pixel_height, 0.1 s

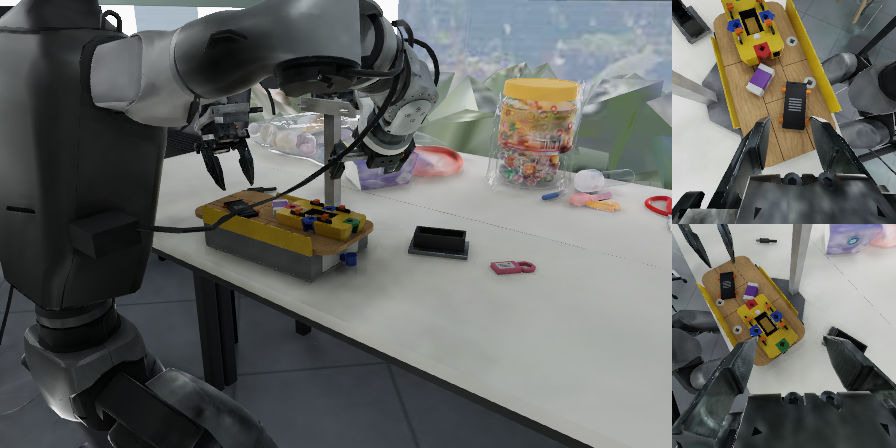R 33 213 696, -24 71 66, 94 -1 34, 72. L -157 268 822, 36 77 -53, -82 -1 -58, 42. Camera 359, 0 38 92, 100 0 0

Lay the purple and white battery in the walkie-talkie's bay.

R347181125495503499490 L237176095498489495501
